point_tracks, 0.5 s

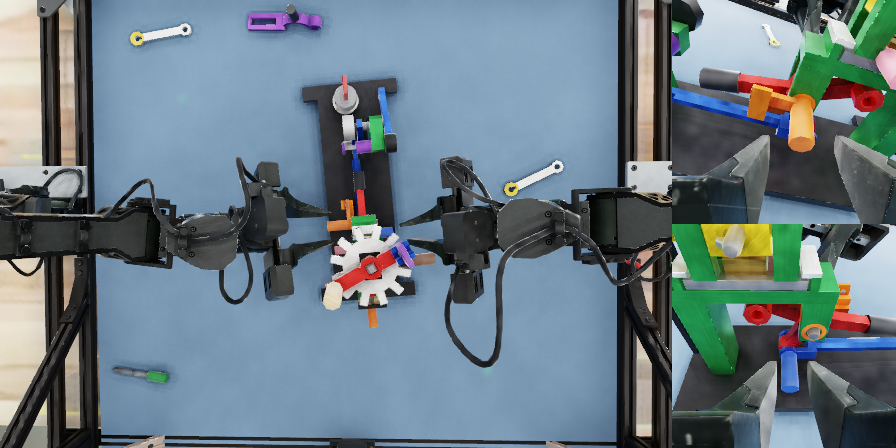R 105 11 603, -84 7 54, -10 -99 -3, 18. L -19 6 622, 93 -5 37, 15 95 -26, 39. Camera 697, -3 2 -100
0: (499.7, 225.7, 0.538)
1: (411.8, 245.1, 0.603)
2: (409.1, 218.3, 0.602)
10: (239.3, 233.0, 0.577)
11: (326.0, 248.1, 0.614)
12: (320.1, 209.1, 0.629)

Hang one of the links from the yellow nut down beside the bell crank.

0: (499.7, 225.7, 0.538)
1: (411.8, 244.9, 0.603)
2: (409.2, 218.5, 0.602)
10: (230.4, 217.7, 0.543)
11: (322.2, 238.2, 0.578)
12: (312.6, 207.1, 0.613)
